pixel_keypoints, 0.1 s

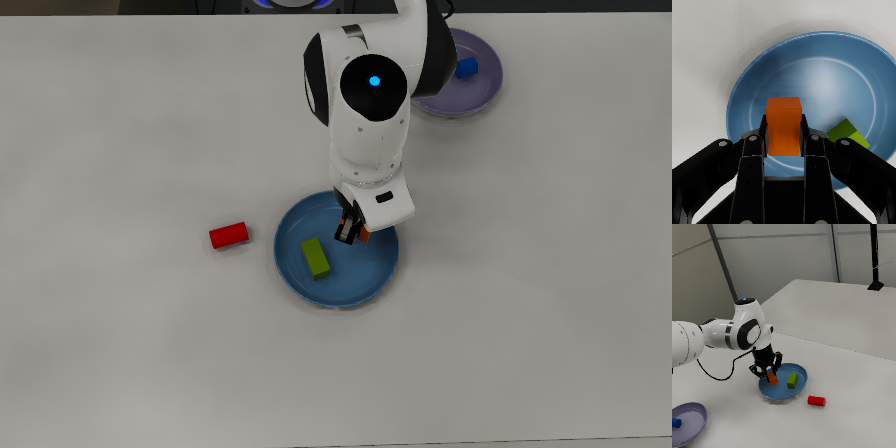R 32 1 881, -1 41 91, -37 84 -39, 30. Camera 859, 2 -40 -91

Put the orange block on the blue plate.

R524470512522510505518526518
